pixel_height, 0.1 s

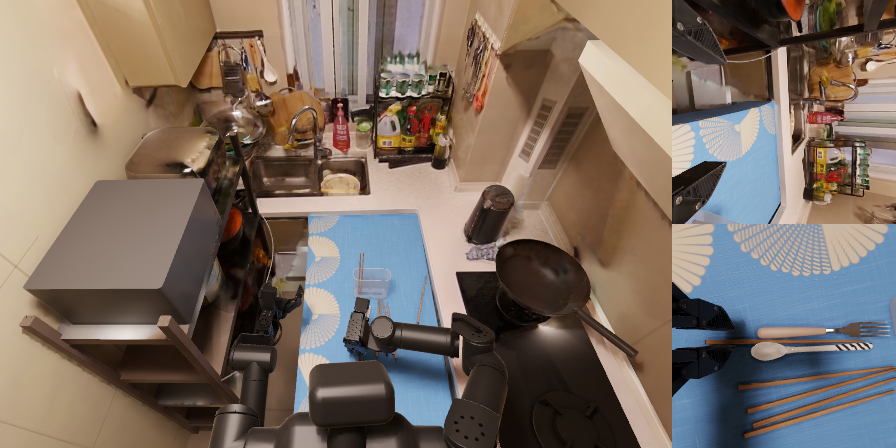R 45 1263 489, 2 99 10, 97 0 -23, 19. L -214 1116 694, 16 28 94, 99 -1 -17, 108. Camera 1306, -2 75 66, 100 3 0

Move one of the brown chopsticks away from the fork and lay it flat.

R359351038500500500501
